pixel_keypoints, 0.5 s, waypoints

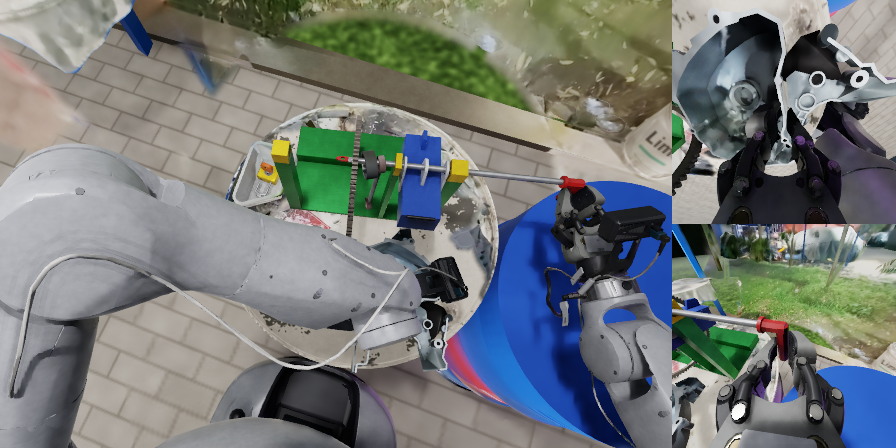R 378 -52 619, -14 -93 33, 99 -13 6, 15. L 109 157 693, 24 25 94, 29 91 -31, 7. Camera 805, 0 -28 -96

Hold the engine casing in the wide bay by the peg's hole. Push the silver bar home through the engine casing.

R759559500726453501739451500 L550618469566640467561624467
